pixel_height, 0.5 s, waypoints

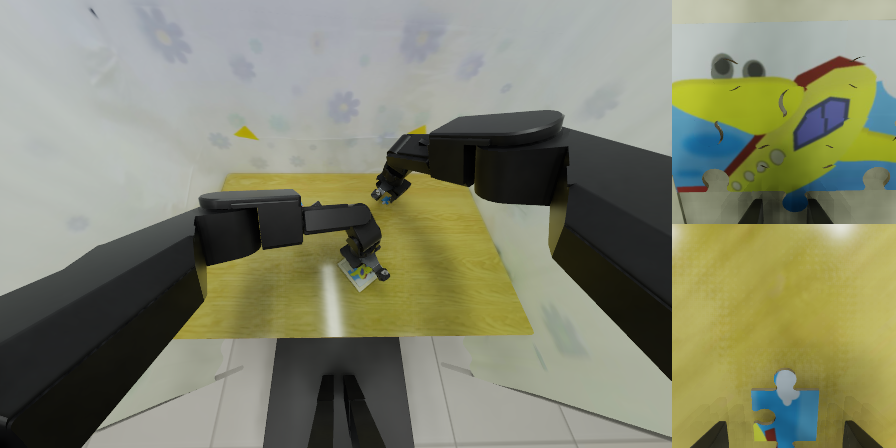R 202 565 440, 1 100 0, -68 0 73, 46. L 75 582 200, 0 100 0, -80 0 -59, 17. Base. Camera 596, 1 87 49, 100 -1 0

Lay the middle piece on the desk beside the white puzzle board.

R388197030500500500501 L357258019500500500486 B500500500
